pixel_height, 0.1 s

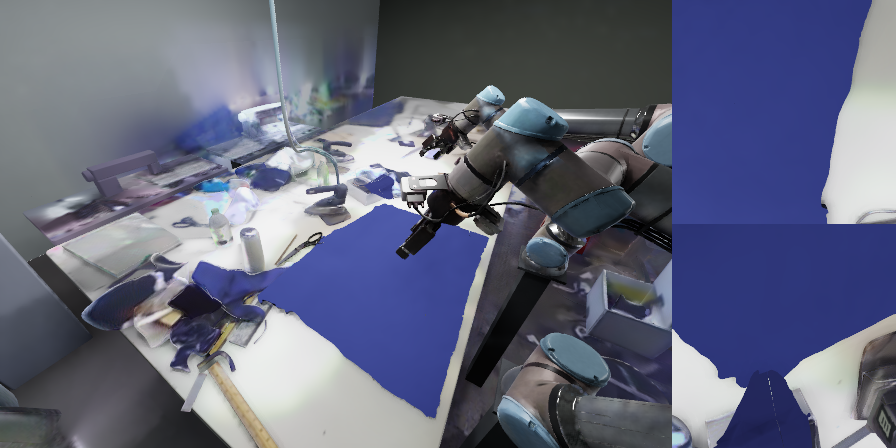R 378 431 1083, -46 81 36, -86 -32 -39, 79. L 151 375 452, -39 89 23, -53 -2 -85, 87. Camera 779, 0 58 81, 100 0 0

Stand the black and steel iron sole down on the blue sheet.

R401163319492534519497
